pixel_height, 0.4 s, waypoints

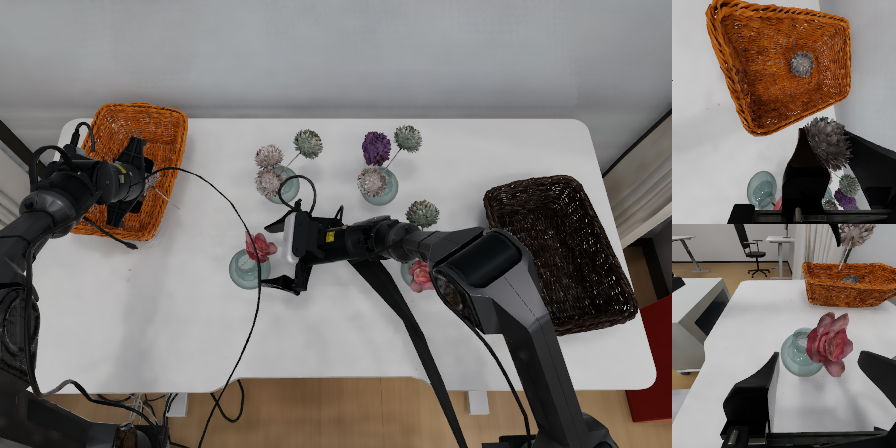R -113 828 328, -88 47 4, 4 -1 100, 99. L -326 728 425, -4 86 52, 30 -48 82, 42. Camera 907, 1 90 43, 100 -1 0

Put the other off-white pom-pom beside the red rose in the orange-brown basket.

R298247064510554505501 L099168157472483486486
